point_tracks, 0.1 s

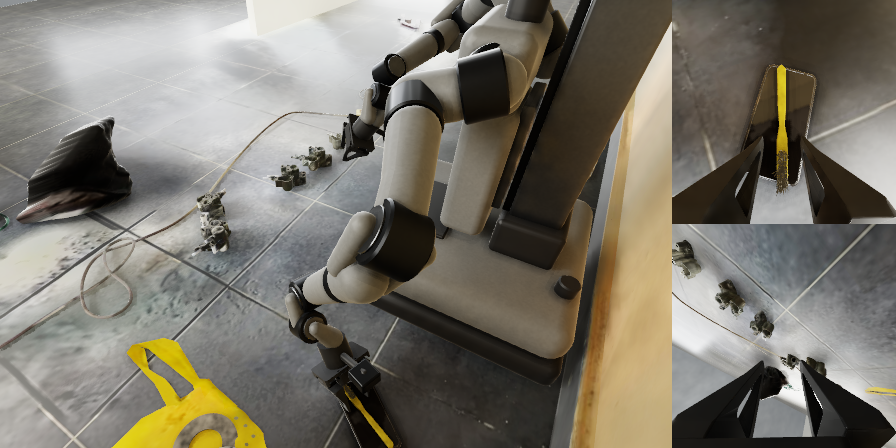R 26 -200 1048, -46 43 78, 9 89 -44, 44. L 39 343 747, 36 91 20, -80 41 -44, 44. Camera 782, -1 -74 -67
0: (368.1, 123.9, 0.954)
1: (344.3, 142.3, 1.062)
2: (346.6, 161.0, 1.034)
10: (333.7, 346.7, 0.722)
11: (342.9, 408.5, 0.732)
12: (368.1, 388.3, 0.761)

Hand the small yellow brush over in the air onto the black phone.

0: (368.0, 123.8, 0.954)
1: (344.2, 142.1, 1.062)
2: (346.6, 161.0, 1.034)
10: (332.6, 345.9, 0.723)
11: (341.6, 407.4, 0.734)
12: (367.1, 386.8, 0.763)
